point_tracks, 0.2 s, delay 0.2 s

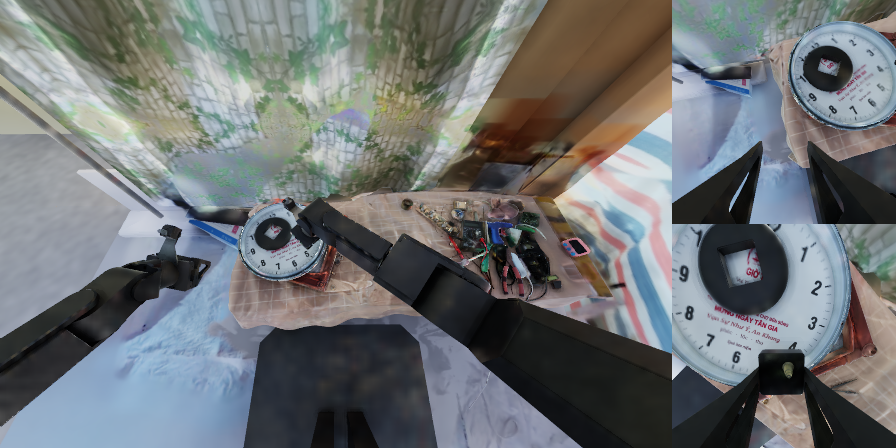R -81 39 653, -20 35 92, 67 -63 38, 45. L -358 102 551, 10 -5 99, 98 16 -9, 51. Base. Camera 700, 1 -51 -86
0: (313.4, 222.9, 0.542)
1: (301.6, 243.8, 0.640)
2: (317.0, 229.8, 0.665)
10: (153.3, 277.4, 0.432)
11: (210.1, 265.8, 0.548)
12: (184.8, 261.0, 0.554)
base: (0.000, 0.000, 0.000)

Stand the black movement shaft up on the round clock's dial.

0: (305.8, 222.6, 0.541)
1: (296.6, 242.4, 0.641)
2: (309.4, 230.5, 0.662)
10: (153.5, 277.5, 0.432)
11: (210.4, 265.9, 0.548)
12: (184.7, 261.0, 0.554)
